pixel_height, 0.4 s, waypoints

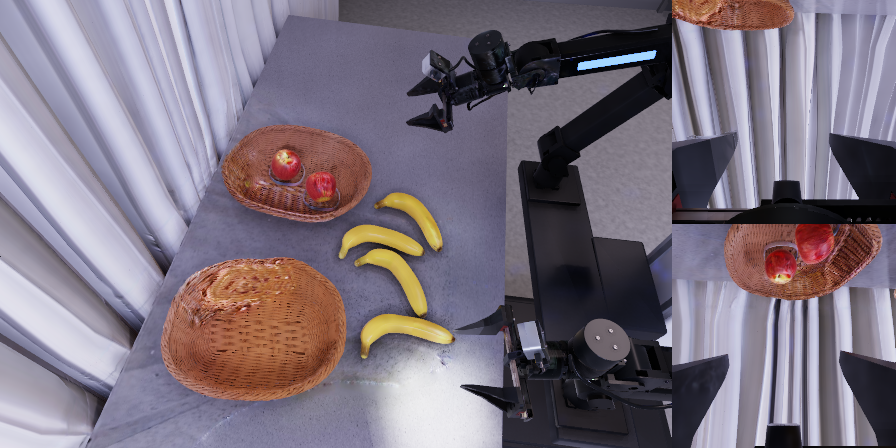R 164 686 761, -86 51 9, -11 0 -99, 84. L 199 712 232, -100 2 2, -2 -2 -100, 84. Camera 958, 0 83 56, 100 0 0

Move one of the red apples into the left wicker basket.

R355148168497493455500
